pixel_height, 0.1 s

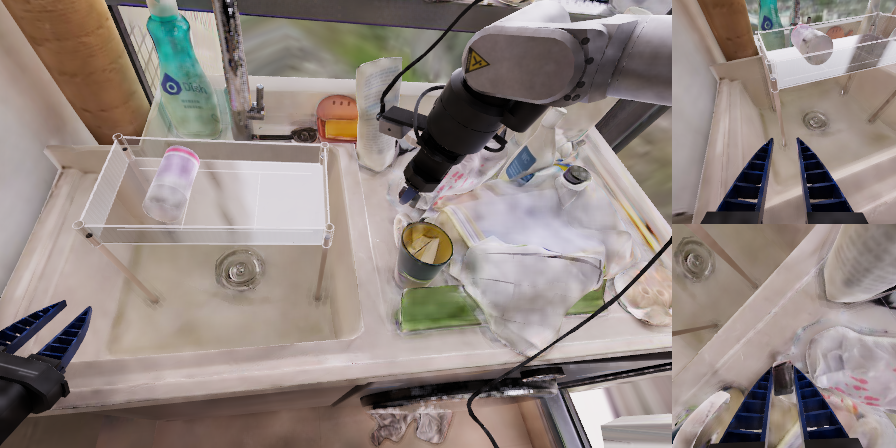R 187 450 366, -11 99 8, 60 0 80, 24. L -285 443 127, 17 44 88, 98 2 -20, 29. Camera 507, 10 83 55, 99 -12 0

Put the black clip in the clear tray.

R401178112502490502476 L070315064500500500501
